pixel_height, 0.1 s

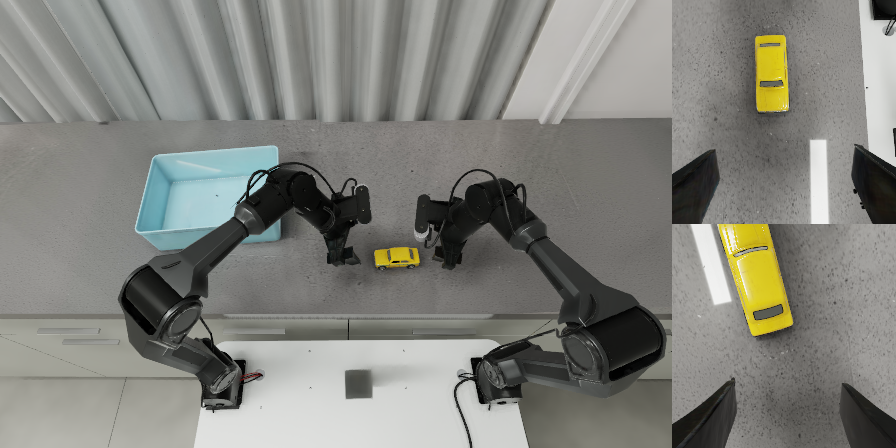R 211 692 405, -14 98 17, 24 -13 96, 67. L 21 653 389, 49 87 2, 1 2 -100, 85. Camera 781, -2 83 55, 100 2 0

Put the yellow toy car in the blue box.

R471241098503529511501 L380241102498498502501
